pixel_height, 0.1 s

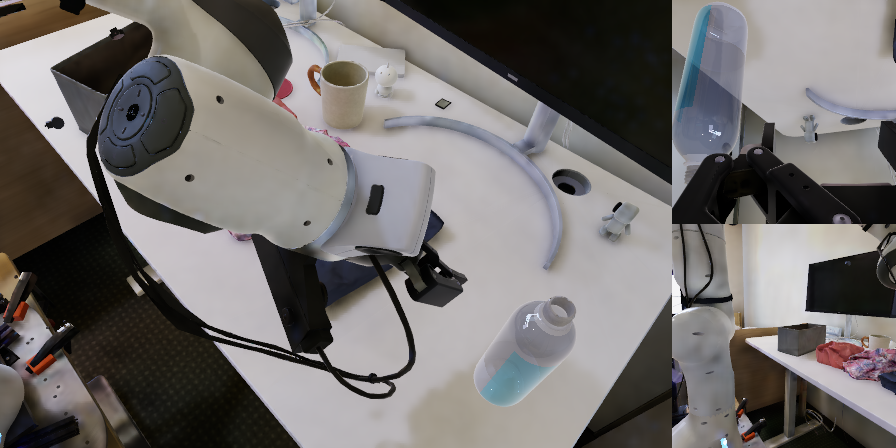R 121 399 285, 65 71 26, -38 1 93, 75. Camera 582, 2 78 63, 100 -3 0

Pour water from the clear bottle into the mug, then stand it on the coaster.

R455279187501503496501
